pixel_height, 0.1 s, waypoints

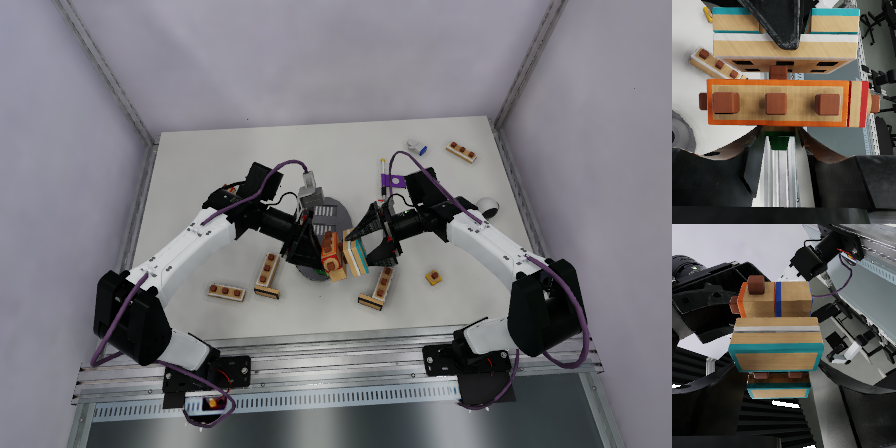R 35 734 368, -94 28 -21, 35 75 -56, 63. L -37 751 353, 90 35 -25, 1 -59 -81, 30. Camera 974, -1 86 51, 100 1 0

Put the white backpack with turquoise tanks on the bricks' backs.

R356250236499501501459 L322259223501499500470
